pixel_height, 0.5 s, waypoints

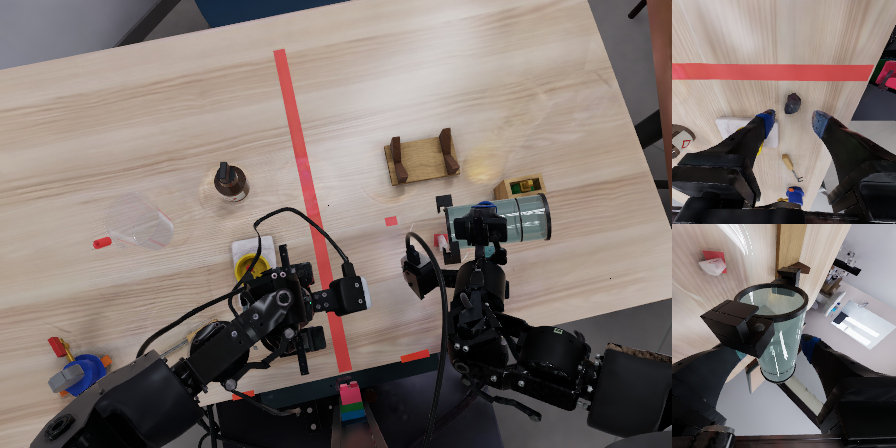R 207 675 144, 29 58 76, -23 -73 64, 60. L -44 743 33, 9 100 2, 19 0 -98, 47. Camera 779, 1 98 21, 100 -1 0

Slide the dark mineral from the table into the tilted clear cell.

R424230139486477565460 L303312017498500507501
